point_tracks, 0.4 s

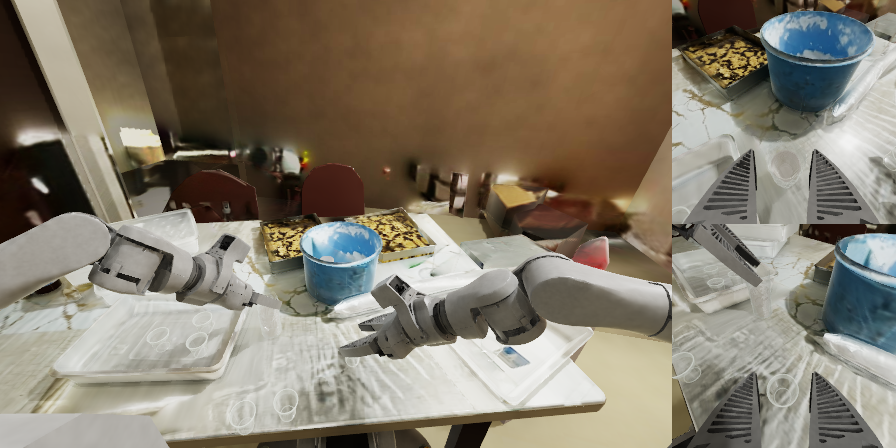R 42 258 610, -56 44 70, 59 -37 71, 70. L -177 183 663, 30 41 86, 89 21 -41, 74. Base. Camera 586, 0 -89 -46
0: (392.4, 329.6, 0.526)
1: (343.2, 352.8, 0.578)
2: (365.1, 325.6, 0.642)
10: (232.9, 289.0, 0.560)
11: (279.2, 305.3, 0.644)
12: (249.2, 292.7, 0.682)
base: (0.000, 0.000, 0.000)

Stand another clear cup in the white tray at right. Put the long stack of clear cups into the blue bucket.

0: (389.6, 337.2, 0.539)
1: (341.4, 359.5, 0.590)
2: (363.4, 331.8, 0.656)
10: (238.1, 300.6, 0.579)
11: (282.6, 315.0, 0.663)
12: (252.9, 302.2, 0.702)
